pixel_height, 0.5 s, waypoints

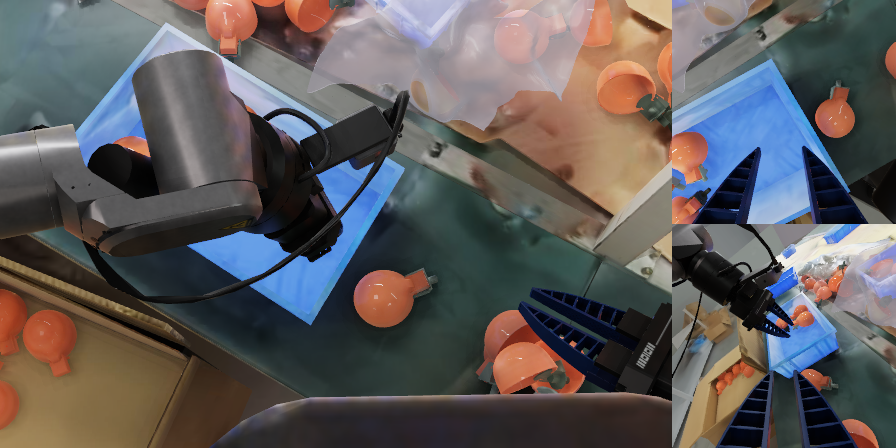R 175 713 142, -81 25 52, 57 53 63, 20. L -15 797 261, 30 94 16, 51 -2 -86, 40. Camera 930, 0 96 29, 100 0 0

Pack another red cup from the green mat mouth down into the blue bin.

R539309217500500500501 L395274089499517499501
